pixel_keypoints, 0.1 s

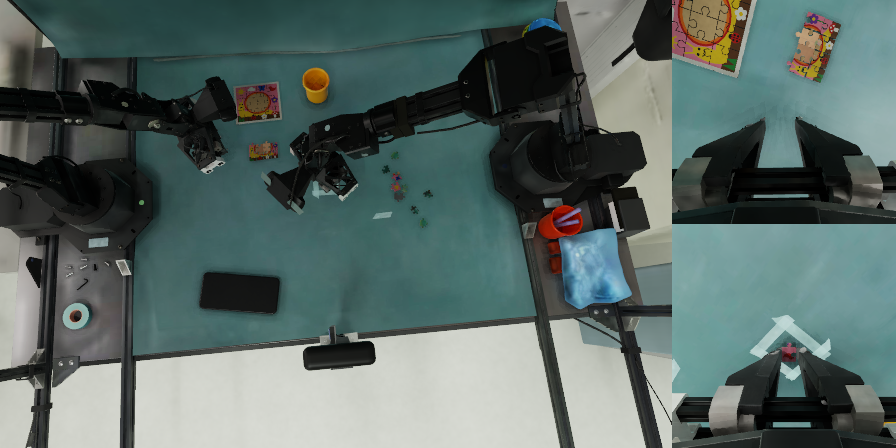R -23 -99 886, 0 21 98, -71 -69 15, 14. L -254 -172 882, 29 7 95, 43 88 -20, 30. Camera 861, -1 -21 -98

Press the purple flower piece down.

R487403498493438499484426498 L349358500390398499379366501
